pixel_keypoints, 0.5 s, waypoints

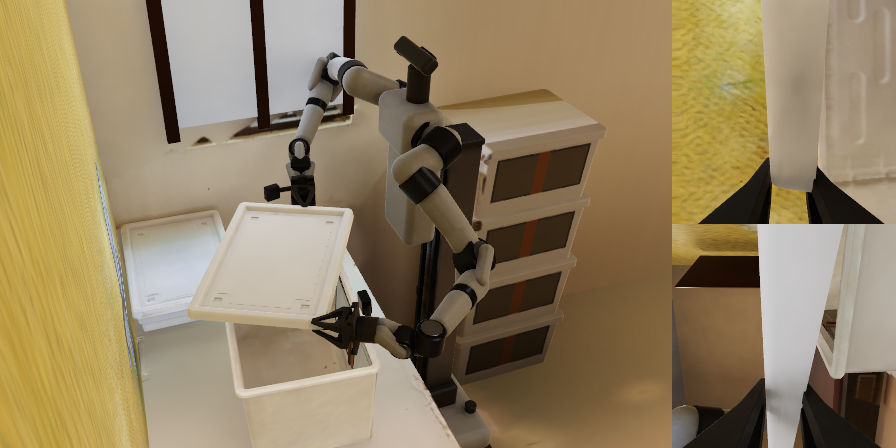R -86 -43 1909, 10 56 -82, 0 82 57, 21. L -41 222 1523, -97 -5 22, 9 83 56, 21. Camera 1381, 0 -83 -56

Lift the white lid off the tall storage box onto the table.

R473438509473466512473475506 L520652504469644506468635514
